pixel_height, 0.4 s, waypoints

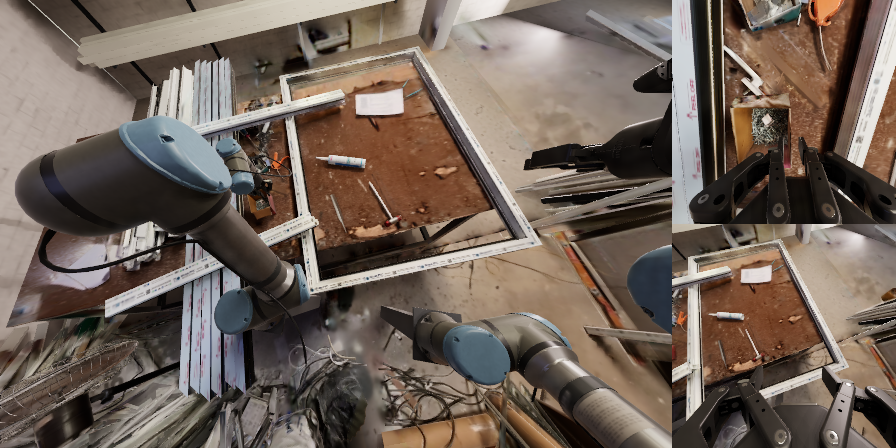R 401 337 240, 7 87 48, 99 -1 -12, 87. L -409 783 469, 0 100 0, 94 0 34, 26. Camera 904, -7 93 36, 100 8 0

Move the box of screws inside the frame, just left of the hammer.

L269198082500500500501
